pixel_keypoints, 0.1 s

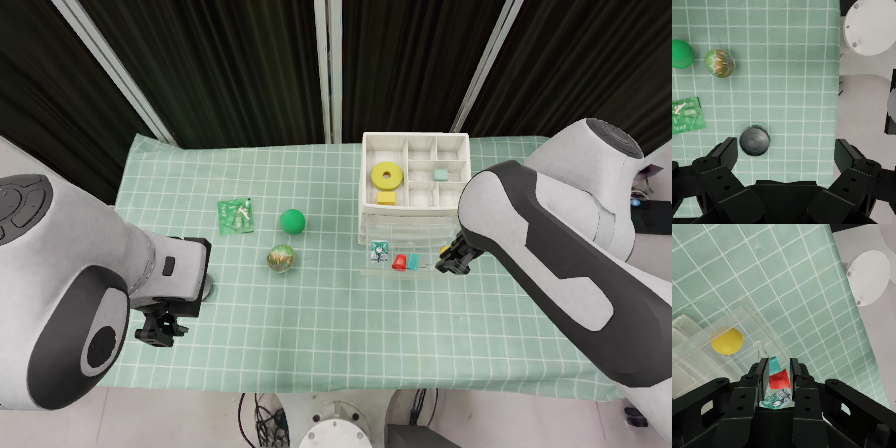R 202 65 666, -31 49 82, -49 65 -57, 20. L -231 116 567, 3 39 92, -4 92 -39, 85. Camera 869, -1 -38 -92

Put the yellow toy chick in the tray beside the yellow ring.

R652493494620526502616557502
